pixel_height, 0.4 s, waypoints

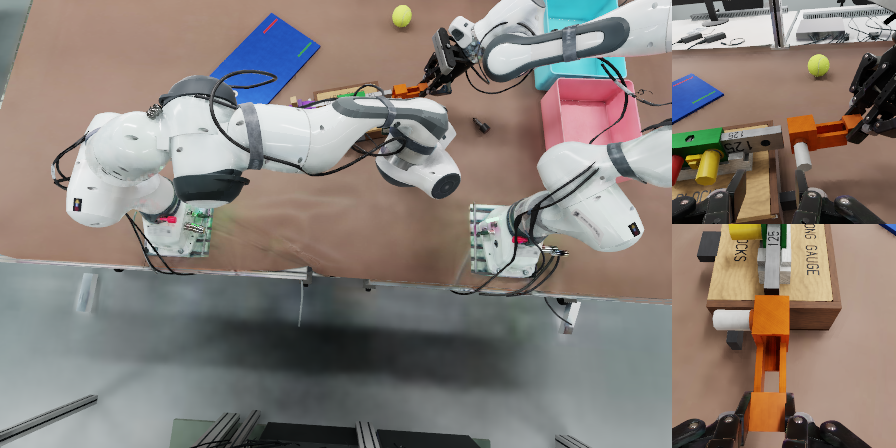R 275 924 636, -50 86 -8, -19 -1 98, 27. L 182 867 512, -16 55 82, 99 11 12, 41. Camera 1035, 0 98 22, 100 0 0

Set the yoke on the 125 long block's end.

R422089113500500501474 L404118152510492488501
